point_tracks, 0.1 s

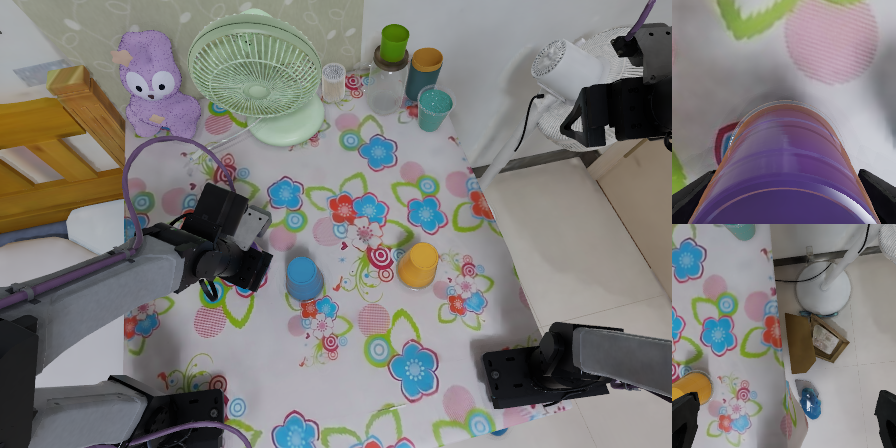R 347 -129 500, -9 -2 100, 99 -11 9, 89. L -165 68 711, 13 13 98, 91 39 -17, 68. Camera 715, 0 -42 -91
0: (697.8, 96.3, 0.381)
1: (563.5, 128.1, 0.496)
2: (641.9, 121.0, 0.505)
10: (218.7, 257.7, 0.593)
11: (267.5, 270.6, 0.703)
12: (226.2, 251.3, 0.718)

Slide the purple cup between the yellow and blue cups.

0: (697.5, 96.1, 0.381)
1: (563.4, 128.0, 0.496)
2: (641.5, 121.0, 0.505)
10: (229.2, 238.5, 0.606)
11: (275.7, 257.1, 0.714)
12: (239.0, 233.9, 0.733)
